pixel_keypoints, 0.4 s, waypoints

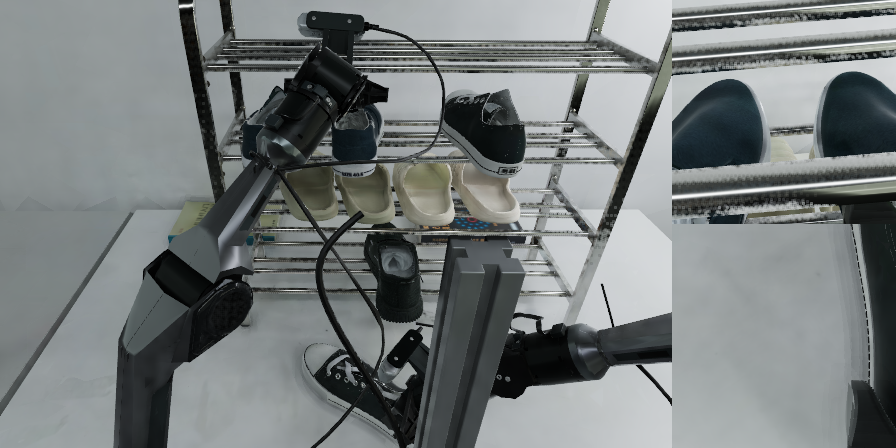R 87 283 679, -51 54 67, 56 -38 74, 22. L 3 -202 698, 4 -24 97, 100 10 -1, 18. Camera 678, 0 -83 -56

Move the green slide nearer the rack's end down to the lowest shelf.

R618771499541784498557756503 L492305443512317453483313454
